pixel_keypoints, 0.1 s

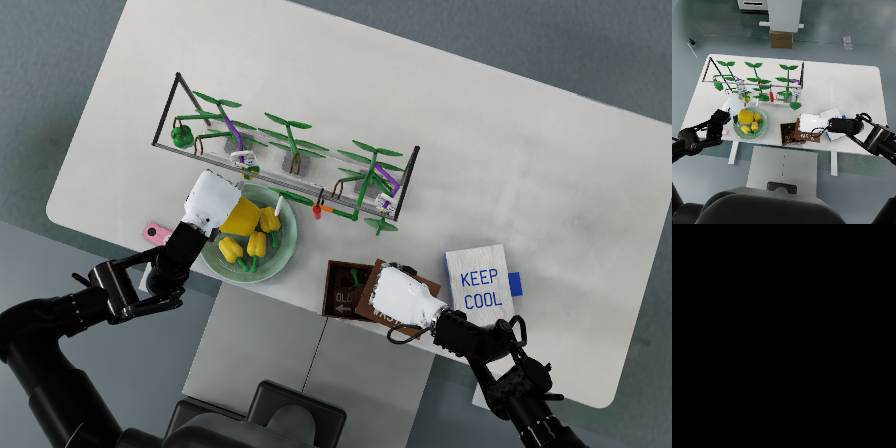R 116 136 1426, -3 16 99, -92 -38 3, 23, tips -26 117 185, -32 166 206, -38 125 157, -59 130 148, -79 136 140. L -207 -27 1480, 8 16 98, 42 -90 12, 88, tips 8 91 194, 5 210 194, 23 127 151, 45 133 146, 66 138 140. Camera 1560, 0 -13 -99

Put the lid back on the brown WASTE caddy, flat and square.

R552599504553609504539603503t500500500i500501500 L378460500405439500379519500t500501500i500499500
